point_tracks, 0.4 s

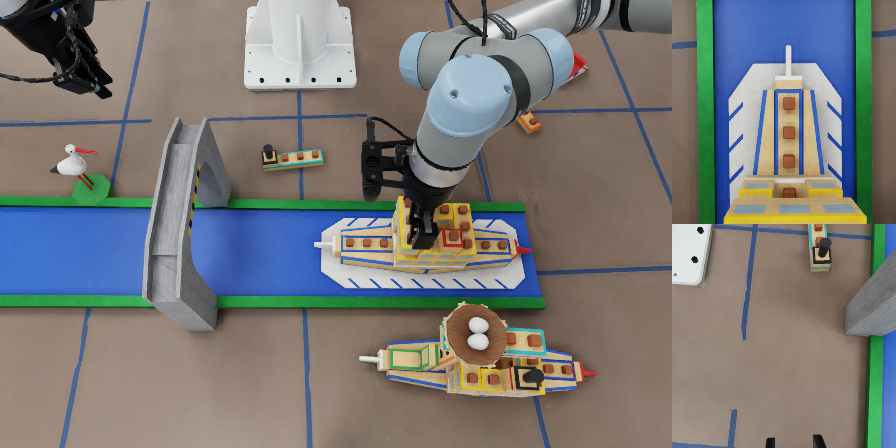R -403 -241 749, 22 38 90, 16 90 -42, 29. L 125 -7 716, -3 42 91, 0 -91 42, 78. Camera 791, 5 -42 -91
0: (46.6, 31.1, 0.641)
1: (104.2, 74.5, 0.759)
2: (102.4, 96.2, 0.738)
10: (427.7, 183.2, 0.607)
11: (409.3, 194.2, 0.737)
12: (413.5, 247.3, 0.695)

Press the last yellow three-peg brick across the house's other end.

0: (46.7, 30.9, 0.640)
1: (104.3, 74.2, 0.759)
2: (102.4, 96.2, 0.738)
10: (427.0, 188.2, 0.619)
11: (409.8, 208.3, 0.740)
12: (412.2, 239.5, 0.715)
